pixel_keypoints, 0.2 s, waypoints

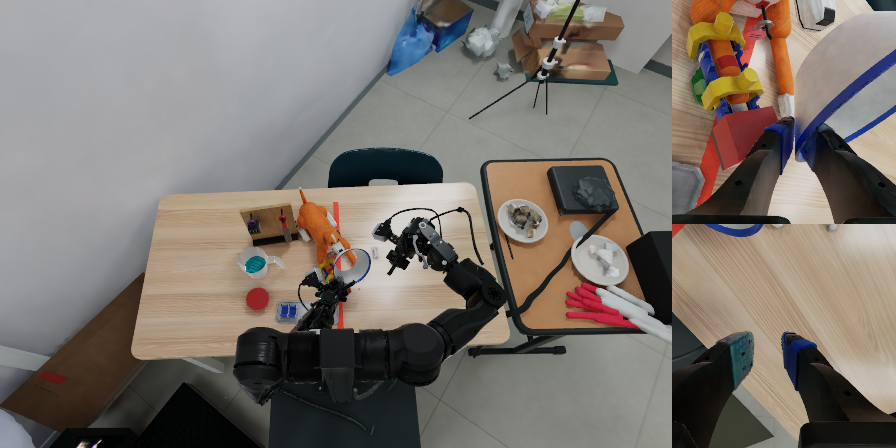R 171 105 1136, -16 42 89, 55 -71 43, 17. L 11 168 1210, 27 -43 86, 74 -48 -47, 3. Camera 1276, -1 -46 -89

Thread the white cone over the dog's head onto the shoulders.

R572531500555563498563545502 L491613504504577505501580501
